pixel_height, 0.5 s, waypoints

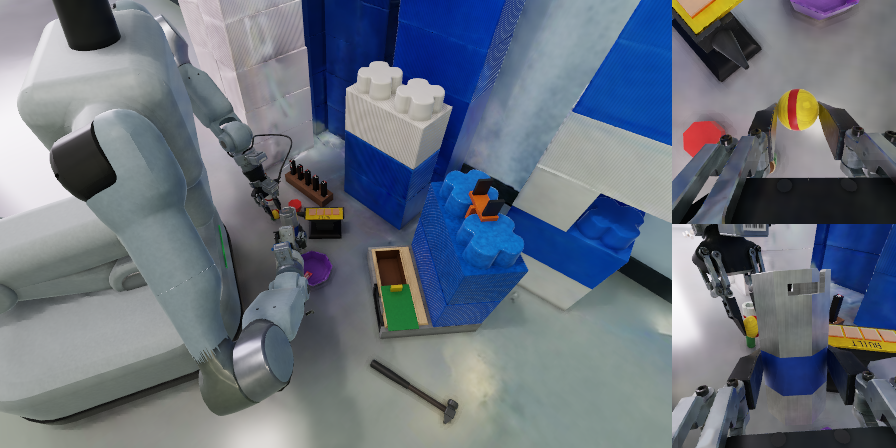R -149 862 665, -9 33 94, 98 -11 13, 52. L -217 910 764, 34 89 -31, -62 -4 -78, 35. Camera 1022, 0 79 62, 100 0 0

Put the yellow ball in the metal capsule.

R291227160500500500459 L268201245465441496493
